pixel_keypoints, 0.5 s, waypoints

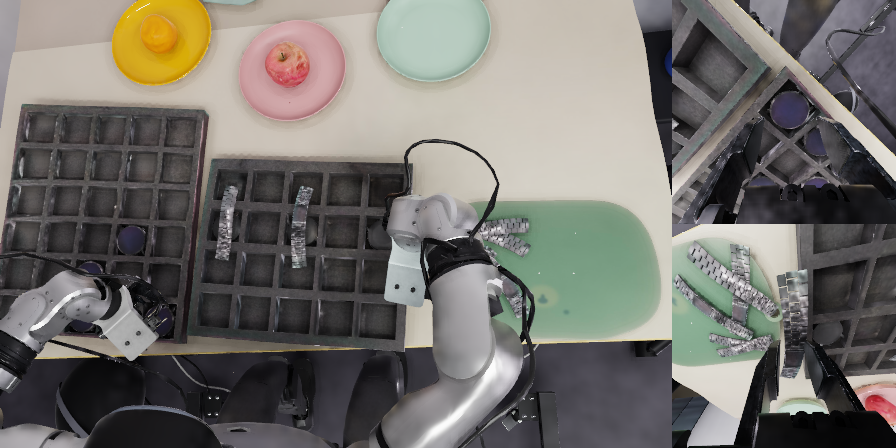R 120 34 782, 20 23 95, -96 -17 24, 26. L -292 146 859, 27 35 90, -74 67 -4, 58. Camera 867, -16 -22 -96

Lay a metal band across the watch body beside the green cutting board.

R544475516561507518542504511 L264613500295664500333614500
